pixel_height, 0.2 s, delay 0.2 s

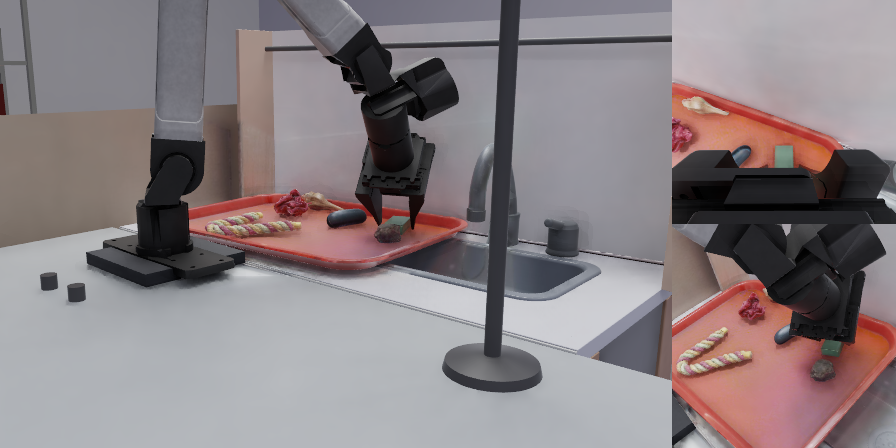R 86 212 976, 20 74 64, 95 1 -30, 47. Camera 234, 0 22 98, 100 0 0

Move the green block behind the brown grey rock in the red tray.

R395195061503500487523
